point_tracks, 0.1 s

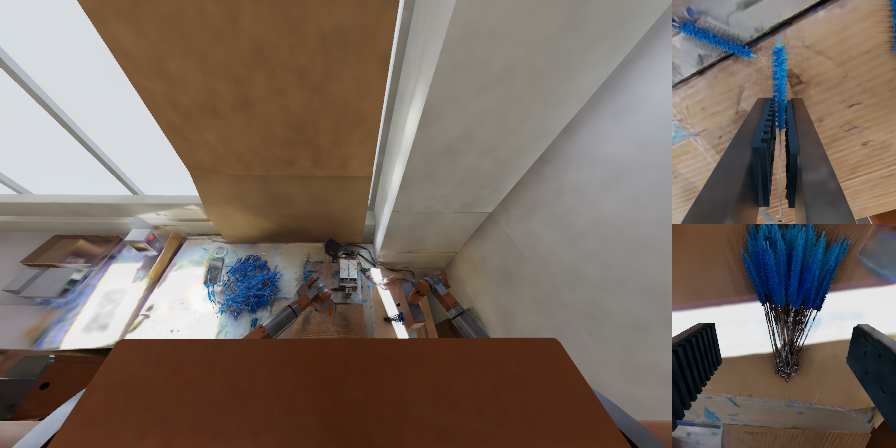R 299 405 852, 1 66 75, 10 74 -66, 70. L -87 405 899, 1 66 75, 88 35 -32, 5. Base. Camera 985, -1 -66 -75
0: (409.6, 304.3, 0.762)
1: (398.8, 303.2, 0.881)
2: (405.4, 324.3, 0.822)
10: (315.5, 299.7, 0.809)
11: (320.1, 310.1, 0.895)
12: (315.6, 307.5, 0.903)
base: (0.000, 0.000, 0.000)

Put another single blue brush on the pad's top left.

0: (409.5, 304.2, 0.762)
1: (398.8, 303.2, 0.881)
2: (405.4, 324.3, 0.822)
10: (315.4, 299.5, 0.809)
11: (319.5, 309.7, 0.895)
12: (315.9, 307.6, 0.902)
